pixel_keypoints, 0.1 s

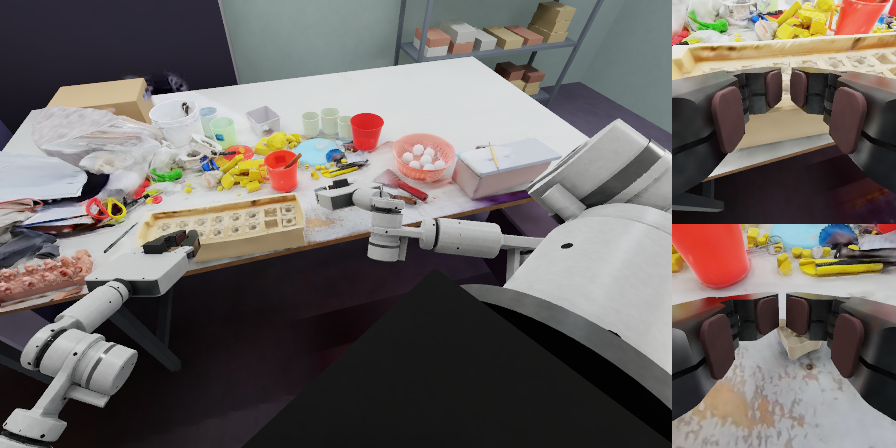R -31 -114 1092, -32 -16 93, 94 -21 28, 15. L -410 32 894, 4 -34 94, 100 1 -3, 22. Base. Head -42 48. Camera 785, -1 -67 -74

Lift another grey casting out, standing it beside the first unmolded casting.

R502455501487452502495450500 L332544500361517500349517500 B500500500
